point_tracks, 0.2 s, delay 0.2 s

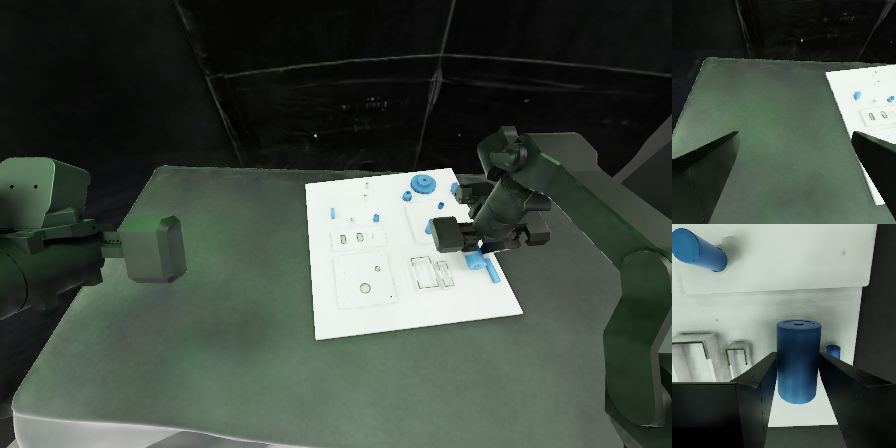R 266 52 546, 4 55 83, 100 -8 0, 28. L -238 9 340, 6 -23 97, 100 0 -6, 86. Camera 540, -4 -57 -82
0: (500.6, 215.0, 0.446)
1: (461.0, 251.9, 0.546)
2: (485.5, 249.9, 0.546)
10: (27.6, 269.0, 0.224)
11: (181.4, 231.3, 0.337)
12: (97.5, 230.9, 0.344)

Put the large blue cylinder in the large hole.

0: (458.9, 224.0, 0.426)
1: (429.6, 260.3, 0.525)
2: (446.4, 258.4, 0.526)
10: (27.6, 269.2, 0.224)
11: (181.4, 231.2, 0.337)
12: (97.5, 230.9, 0.344)
